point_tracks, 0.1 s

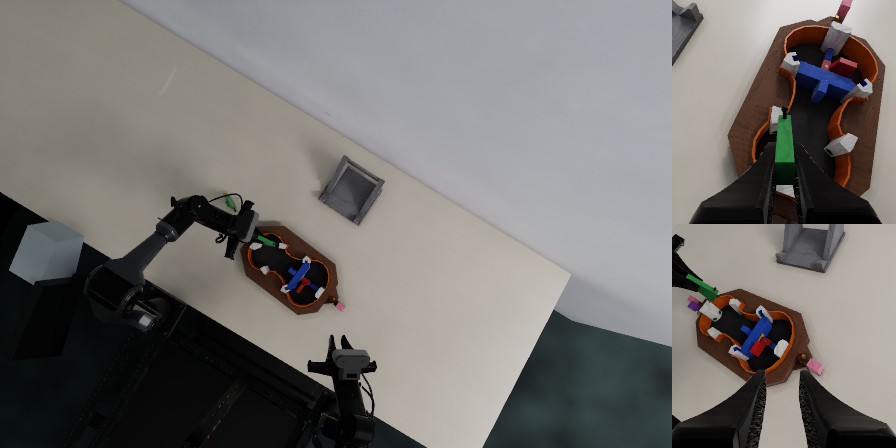R 5 290 1049, -16 -61 78, 96 10 27, 24. L -215 40 1191, 62 36 70, -30 93 -21, 11. Camera 1314, -1 -8 -100
0: (346.6, 385.4, 0.956)
1: (329.4, 341.2, 1.043)
2: (346.4, 341.6, 1.055)
10: (224.9, 223.0, 1.107)
11: (257.3, 243.6, 1.188)
12: (261.1, 233.2, 1.195)

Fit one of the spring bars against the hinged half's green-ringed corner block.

0: (346.7, 385.4, 0.956)
1: (329.3, 341.2, 1.043)
2: (346.5, 341.6, 1.055)
10: (224.8, 223.6, 1.112)
11: (257.9, 242.5, 1.193)
12: (260.2, 235.8, 1.198)
